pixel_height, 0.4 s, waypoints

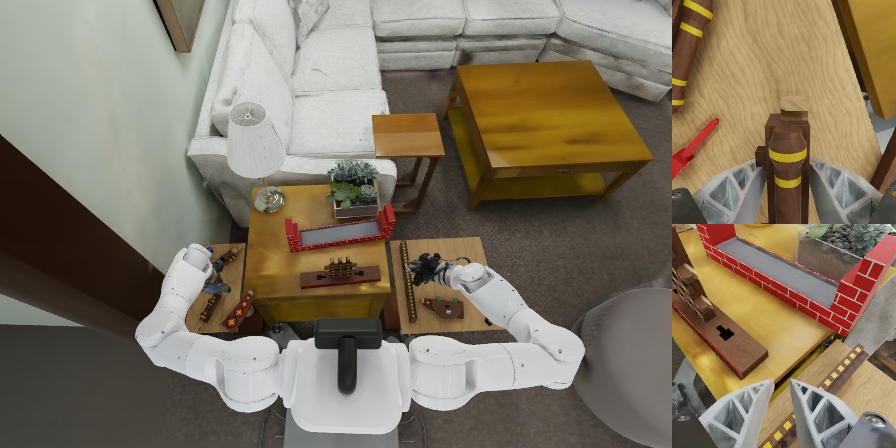R 266 1237 520, -54 68 49, 67 0 75, 19. L -481 1347 456, -1 100 -1, 94 1 -34, 24. Camera 1389, -1 87 50, 100 1 0

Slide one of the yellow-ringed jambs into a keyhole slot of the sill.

R410266153500500500499 L220290059501495497476
